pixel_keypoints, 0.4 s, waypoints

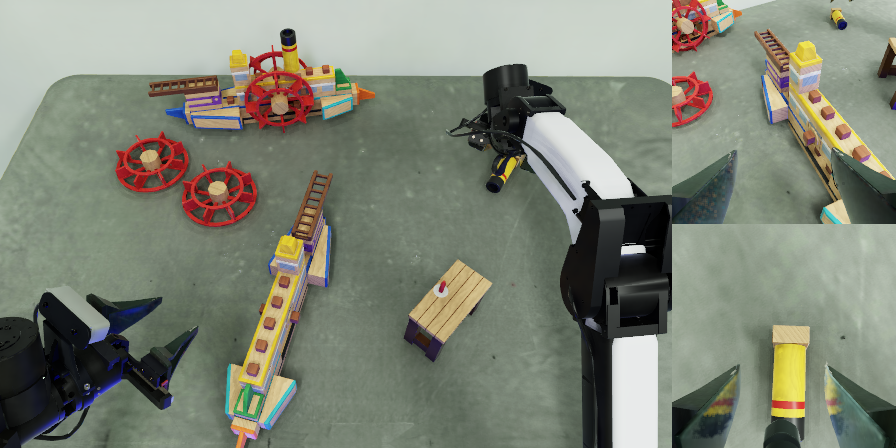R 304 -131 872, 31 2 95, 85 44 -29, 50. L -193 112 581, 54 -33 77, 80 50 -35, 59. Camera 715, 0 -57 -82

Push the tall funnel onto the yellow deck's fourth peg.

R670382525652388522692413518 L240729500361673499314613502
